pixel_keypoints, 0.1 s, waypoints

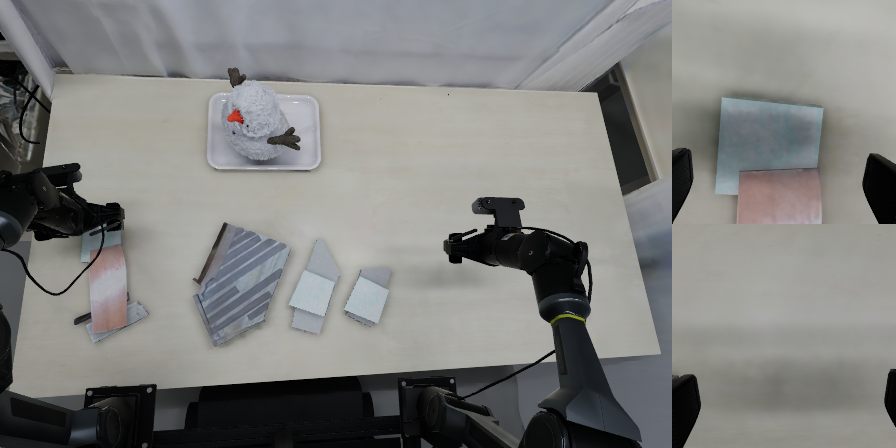R 272 41 772, -14 -1 99, 99 -1 14, 98. L -484 6 773, -14 23 96, 98 -14 17, 94. Camera 871, 13 -25 -96

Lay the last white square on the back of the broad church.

R671537501607532501666530501 L219478500286498500220510499
